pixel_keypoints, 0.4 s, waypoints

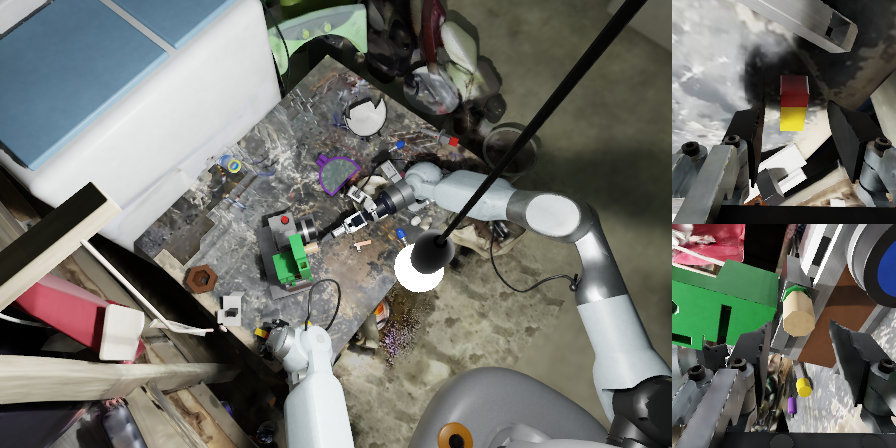R -27 37 1054, -86 51 -9, -8 3 100, 37. L -181 278 1052, -43 12 89, -39 87 -31, 39. Camera 1099, 0 -33 -94

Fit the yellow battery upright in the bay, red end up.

R530486500490522497489522504 L442672504423677505432649502
